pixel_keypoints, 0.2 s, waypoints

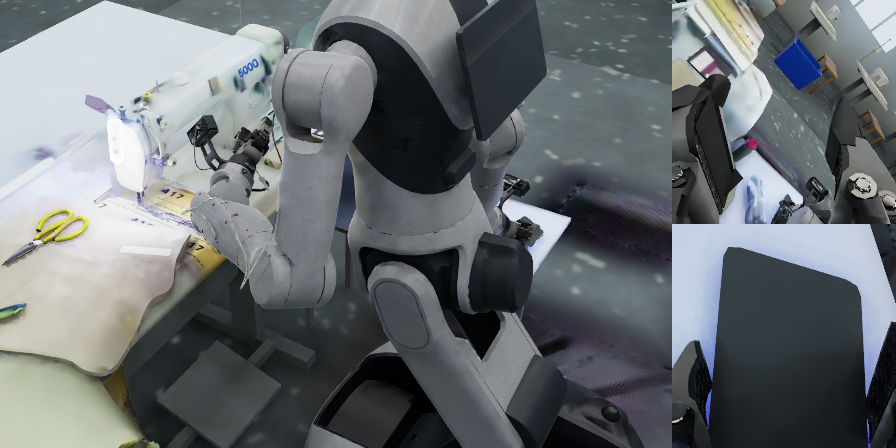R 473 15 2124, 65 12 75, 69 33 -65, 84. L -154 -193 1718, 25 -67 69, 60 -46 -66, 44. Camera 1353, 0 -79 -62

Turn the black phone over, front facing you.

R662495496672497493699512500 L407415500433349501418371499
